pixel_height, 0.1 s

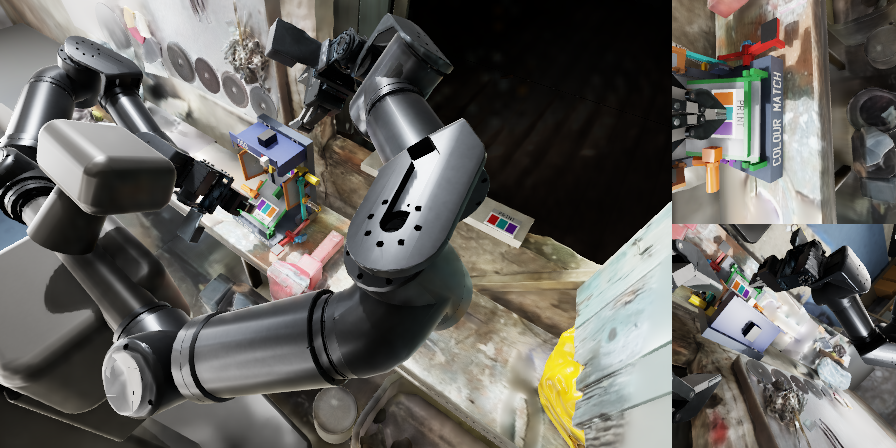R -69 387 613, -55 67 50, 17 -50 85, 84. L -224 712 643, 34 84 42, -76 -1 65, 0. Camera 824, 0 77 64, 100 0 0

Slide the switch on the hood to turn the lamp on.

R300105437500500500501 L251199144501500498500
